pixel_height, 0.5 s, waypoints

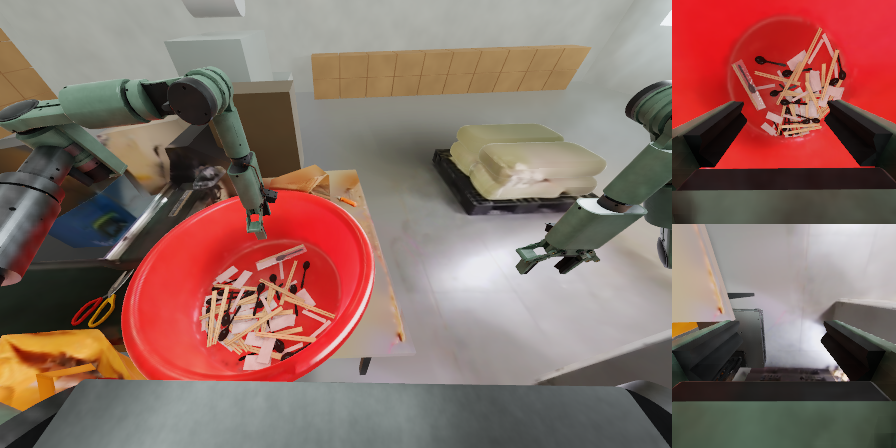R 462 442 284, 0 100 -1, 100 0 0, 75. L -203 420 422, 1 100 0, 10 0 -100, 75. Base. Head 0 45. Camera 766, -1 70 71, 100 2 0

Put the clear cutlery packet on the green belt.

R539271324500500500500 B503498495
